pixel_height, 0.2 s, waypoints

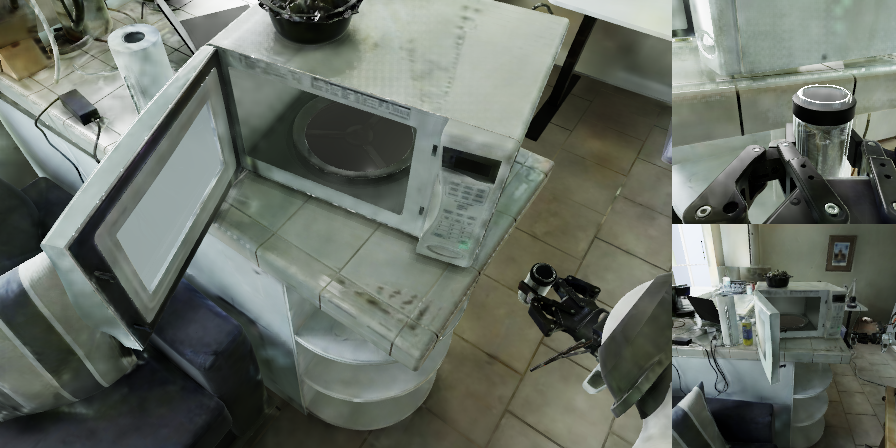R 367 772 470, -57 13 81, 82 0 57, 43. Camera 1073, 0 79 62, 100 0 0

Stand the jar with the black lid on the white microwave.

R549249401499502499460
